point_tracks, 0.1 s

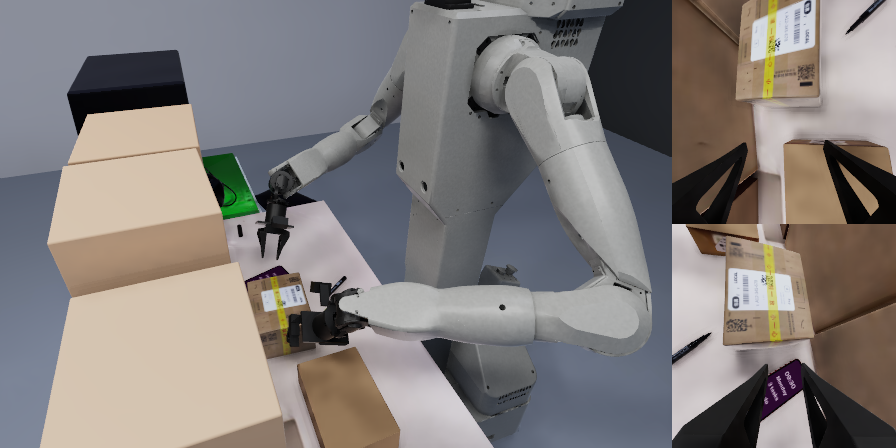R -187 88 1207, -12 99 -11, -95 -14 -28, 39. L -65 260 976, -45 45 77, 89 13 44, 90. Camera 900, 0 -83 -56
0: (275.9, 213.5, 1.220)
1: (280.7, 256.3, 1.215)
2: (260.0, 253.7, 1.199)
10: (330.5, 322.9, 0.883)
11: (329.0, 337.3, 1.000)
12: (285.3, 336.6, 0.952)

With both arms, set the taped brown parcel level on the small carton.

0: (273.4, 215.0, 1.216)
1: (279.5, 257.7, 1.215)
2: (258.5, 255.9, 1.196)
10: (314.6, 320.8, 0.883)
11: (317.5, 332.4, 1.003)
12: (272.4, 332.3, 0.959)
